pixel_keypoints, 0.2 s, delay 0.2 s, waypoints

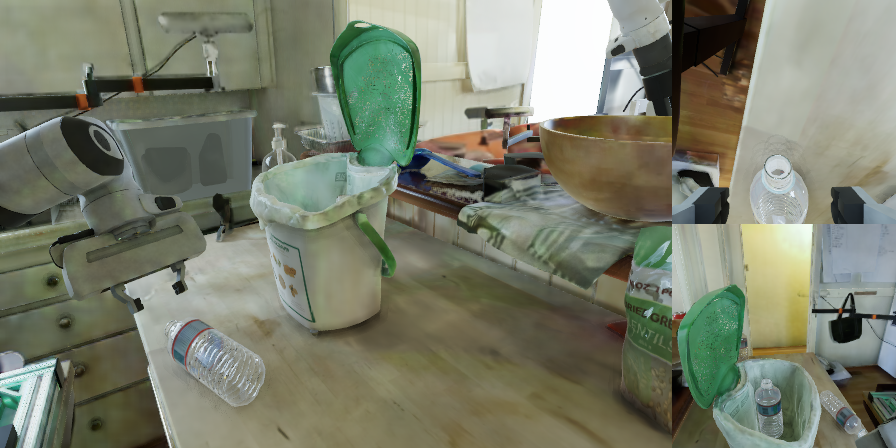R -266 106 629, 46 88 -8, 66 -28 70, 56. Camera 383, -4 -94 -35

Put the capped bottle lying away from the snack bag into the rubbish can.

R299532496307658494356623499
